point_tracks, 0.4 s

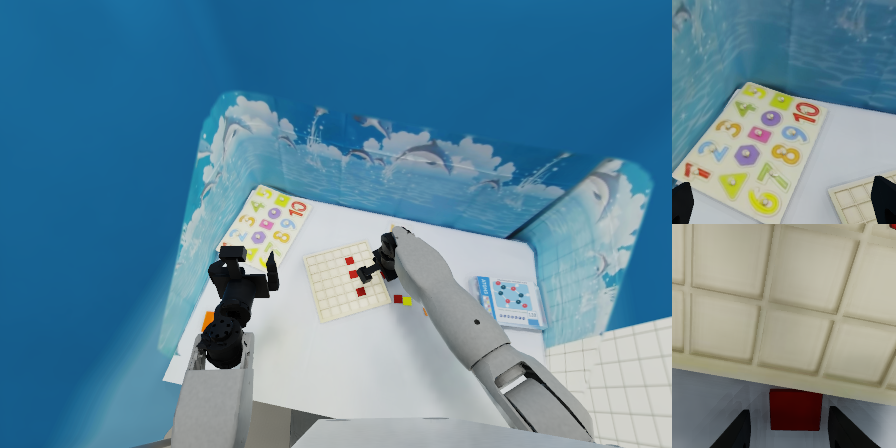R 161 152 945, 2 52 86, -46 -75 47, 39. L -189 74 674, -1 -60 80, 100 -1 1, 89. Base. Head 0 60. Camera 913, -1 -50 -87
0: (392.5, 256.3, 0.843)
1: (392.3, 280.5, 0.932)
2: (382.1, 264.9, 0.959)
10: (238.1, 300.0, 0.578)
11: (275.9, 256.8, 0.674)
12: (227.0, 257.3, 0.674)
base: (0.000, 0.000, 0.000)
head: (0.000, 1.041)

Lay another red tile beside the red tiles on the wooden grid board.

0: (392.6, 257.1, 0.846)
1: (392.4, 281.3, 0.934)
2: (382.1, 265.4, 0.963)
10: (238.1, 299.9, 0.578)
11: (275.9, 256.7, 0.674)
12: (227.0, 257.2, 0.674)
